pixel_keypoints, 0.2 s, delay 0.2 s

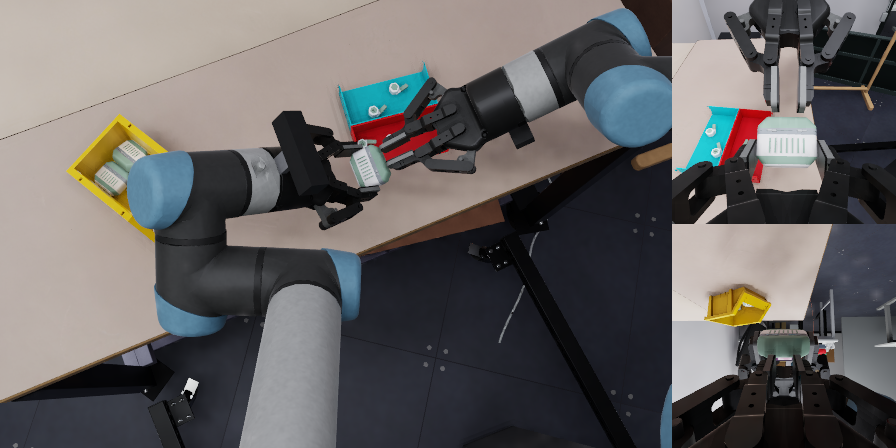R 79 -92 820, -87 40 29, 35 91 -22, 17. L 30 -69 842, 74 -12 66, 35 91 -23, 51. Camera 980, 0 -23 -97

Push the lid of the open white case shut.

R665307468565342473583409465 L450432500530449502515394498
